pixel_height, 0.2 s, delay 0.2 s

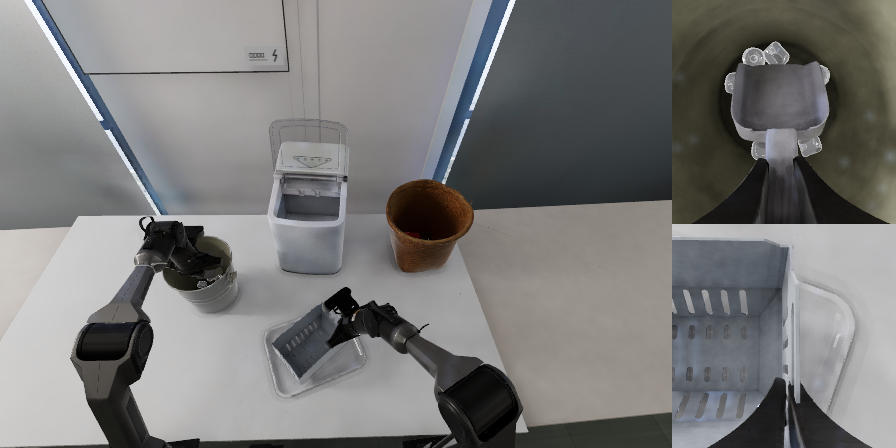R 36 844 356, -31 89 32, 74 1 68, 3. L -371 783 479, -1 99 16, 100 1 2, 17. Camera 939, 1 76 65, 100 -2 0

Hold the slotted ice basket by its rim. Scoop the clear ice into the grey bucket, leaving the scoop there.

R344325094500501500497 L202273142499501499483
